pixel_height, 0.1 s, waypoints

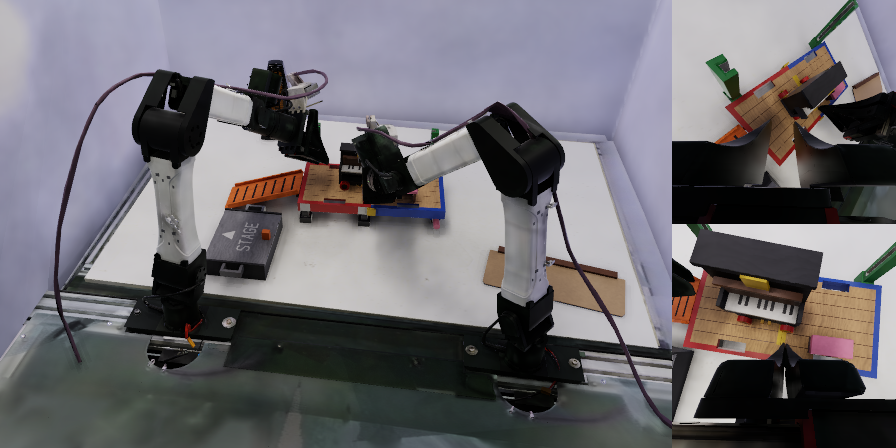R 89 786 1063, -5 54 84, 100 0 7, 0. L -34 737 1136, 75 53 39, 63 -42 -65, 34. Camera 863, 0 63 77, 100 0 0

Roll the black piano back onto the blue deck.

R375189084502500501500 L325159115501501498499
